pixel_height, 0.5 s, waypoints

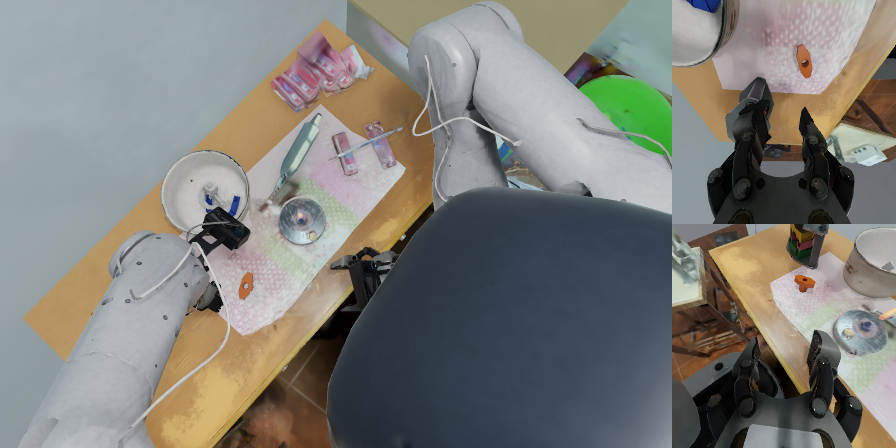R 7 925 74, -87 44 -21, -23 0 97, 68. L -215 883 67, -1 100 1, 80 1 -59, 40. Camera 1087, 0 98 20, 100 0 0

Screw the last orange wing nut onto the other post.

R340288162500500500499 L243286153499459499501
